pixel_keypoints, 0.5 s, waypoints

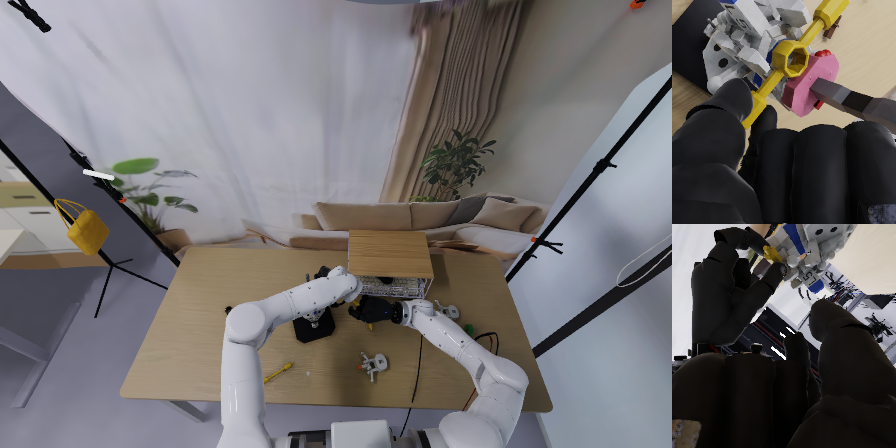R 62 309 1091, -81 38 46, 59 58 56, 17, tips 4 -132 204, 13 -151 195, -20 -127 106, -7 -125 94, 13 -116 90. L -47 265 1171, -20 85 50, -29 -53 80, 13, tips -10 142 203, 6 157 195, -19 130 105, -5 128 94, 12 123 87. Camera 1270, 1 -67 -74

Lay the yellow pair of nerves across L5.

R546616500513624497521633503t500500500i500500500 L494567500487597504489610496t499500500i500501501
